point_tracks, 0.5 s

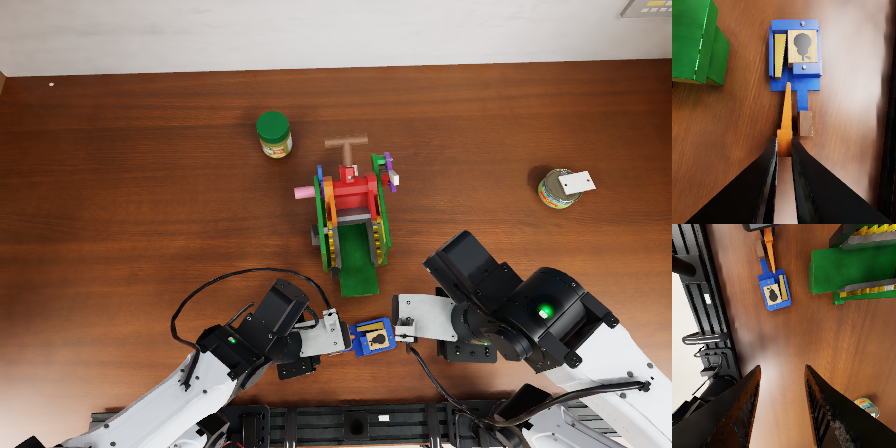R 160 147 609, -11 28 95, 4 -96 28, 45. L -31 210 738, 49 21 84, 22 91 -36, 13. Camera 785, -1 -36 -93
0: (481.3, 319.2, 0.494)
1: (445.6, 346.6, 0.599)
2: (444.1, 301.6, 0.618)
10: (278.0, 343.9, 0.637)
11: (320.9, 351.2, 0.732)
12: (317.0, 332.4, 0.744)

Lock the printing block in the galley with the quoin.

0: (481.2, 319.1, 0.494)
1: (445.5, 346.9, 0.600)
2: (444.1, 301.1, 0.618)
10: (287.3, 338.6, 0.639)
11: (327.5, 343.4, 0.737)
12: (325.1, 332.2, 0.744)
